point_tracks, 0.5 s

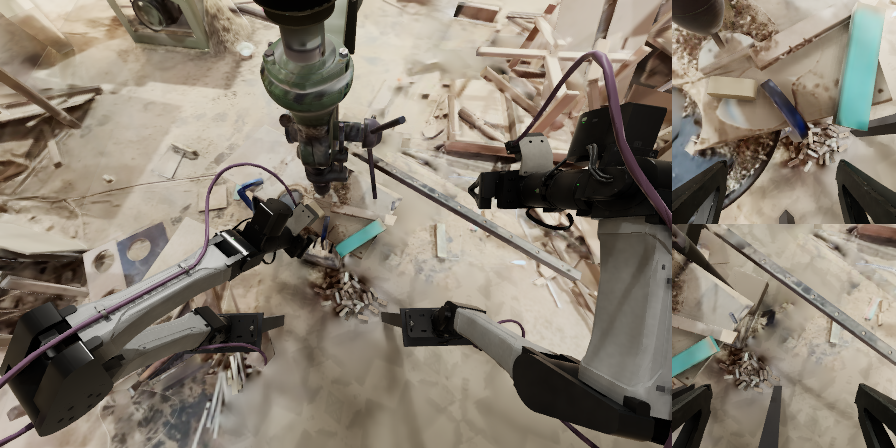R 334 -73 476, -3 -16 99, 100 -5 2, 90. L -89 20 648, 45 -12 88, 70 66 -27, 67. Camera 731, 1 -35 -94
0: (550.3, 189.7, 0.357)
1: (469.6, 190.3, 0.475)
2: (521.0, 187.9, 0.477)
10: (276.2, 238.3, 0.542)
11: (315.1, 241.4, 0.637)
12: (295.1, 221.1, 0.660)

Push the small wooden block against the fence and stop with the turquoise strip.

10: (307.3, 255.5, 0.591)
11: (345.1, 255.5, 0.667)
12: (329.1, 232.5, 0.692)
